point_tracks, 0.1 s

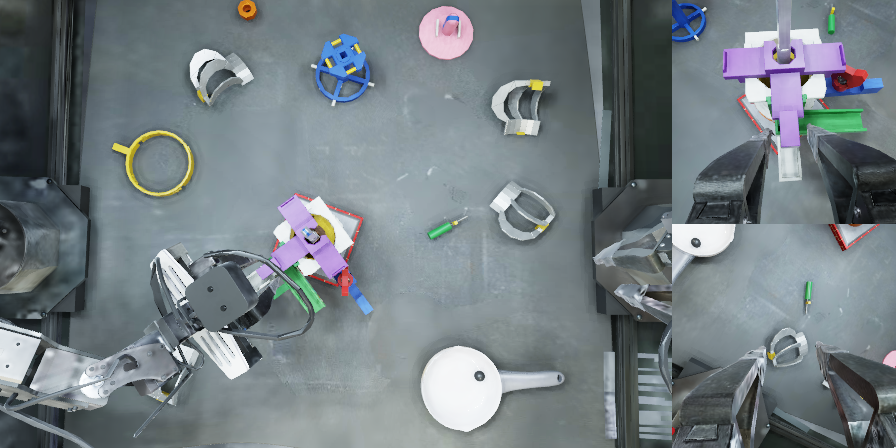R 283 51 474, -44 11 89, -58 -79 -19, 37. L -86 59 561, 58 -38 72, 59 81 -5, 25. Camera 721, 0 -6 -100
0: (767.3, 271.6, 0.367)
1: (630.2, 295.8, 0.479)
2: (603.9, 252.1, 0.468)
10: (181.6, 327.2, 0.475)
11: (274.9, 288.8, 0.560)
12: (253.0, 258.0, 0.562)

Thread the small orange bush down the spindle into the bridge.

0: (767.3, 271.6, 0.367)
1: (630.3, 295.9, 0.479)
2: (603.8, 251.9, 0.468)
10: (175.1, 332.6, 0.468)
11: (270.4, 292.7, 0.554)
12: (248.0, 261.5, 0.556)
